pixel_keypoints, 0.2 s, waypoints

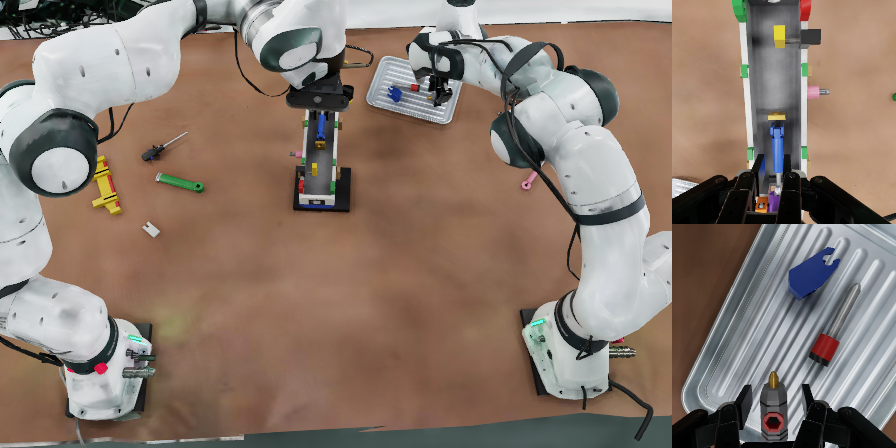R 291 -376 1509, -1 43 90, -20 -88 42, 53. L -32 -245 1137, -3 40 92, -100 -6 0, 22. Camera 1221, 0 -43 -90

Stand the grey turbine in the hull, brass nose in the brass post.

R606267497603326496595293499 L486282500474335500496336500
